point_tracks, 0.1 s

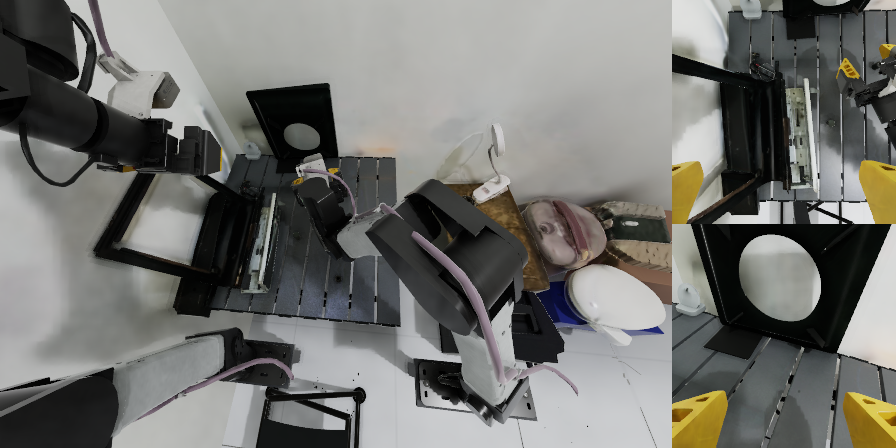R -52 -122 621, -20 -70 69, 96 -29 -2, 70. L -241 -98 368, 9 1 100, 99 5 -9, 94. Camera 580, -7 -47 -88
0: (323.6, 207.2, 0.539)
1: (299.8, 182.4, 0.622)
2: (332.8, 172.4, 0.621)
10: (96.4, 128.9, 0.249)
11: (215.8, 161.6, 0.363)
12: (147.2, 160.0, 0.374)

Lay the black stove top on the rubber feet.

0: (323.5, 192.9, 0.550)
1: (304.7, 163.3, 0.626)
2: (338.5, 157.9, 0.621)
10: (96.4, 128.9, 0.249)
11: (215.8, 161.5, 0.363)
12: (147.2, 159.9, 0.373)
